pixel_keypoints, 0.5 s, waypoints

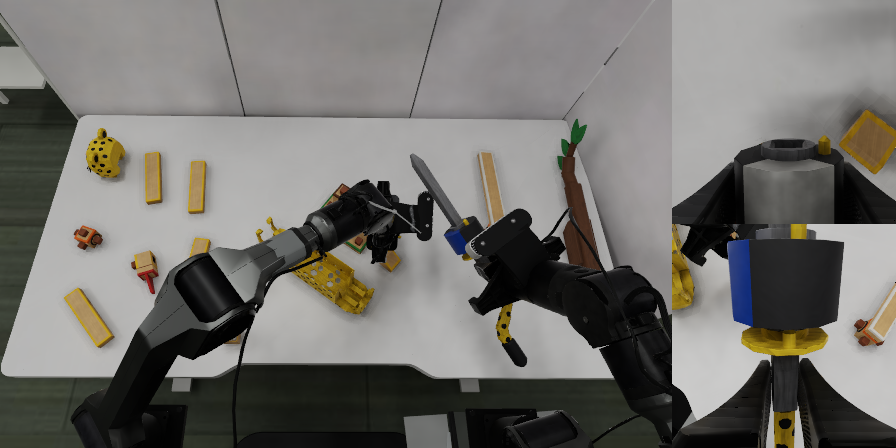R 222 60 642, -21 -7 98, 81 -58 14, 14. L 100 6 852, 25 14 96, -6 99 -13, 52. Camera 856, 2 -43 -90

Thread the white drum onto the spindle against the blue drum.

R705585500645568502656555499 L529448495543462502541437490
